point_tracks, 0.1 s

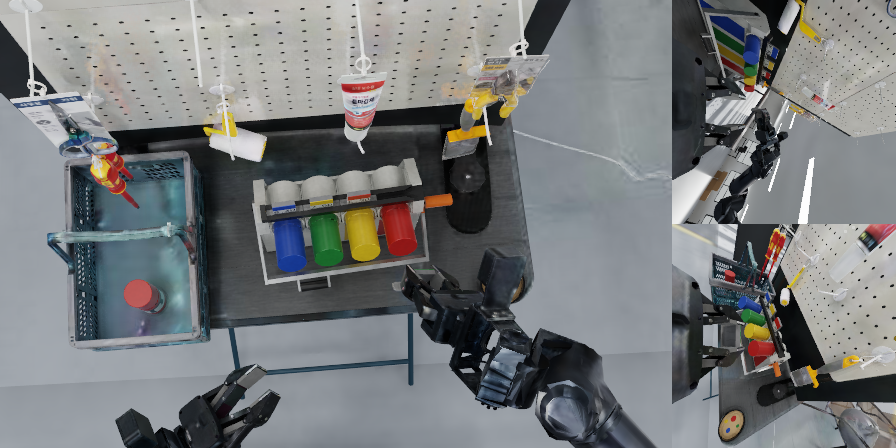R 119 76 1319, -40 -48 78, 88 3 47, 34. L -102 225 1311, 76 -64 -12, 45 64 -63, 41. Camera 1603, 0 -22 -97
0: (465.5, 326.5, 1.225)
1: (405.3, 278.1, 1.306)
2: (437.7, 278.4, 1.331)
10: (198.1, 439.5, 1.325)
11: (271.0, 402.7, 1.292)
12: (253.7, 370.0, 1.330)

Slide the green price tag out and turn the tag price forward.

0: (455.1, 336.8, 1.218)
1: (391.1, 291.3, 1.297)
2: (420.6, 293.5, 1.325)
10: (198.2, 439.5, 1.325)
11: (270.9, 402.4, 1.292)
12: (253.8, 370.3, 1.330)
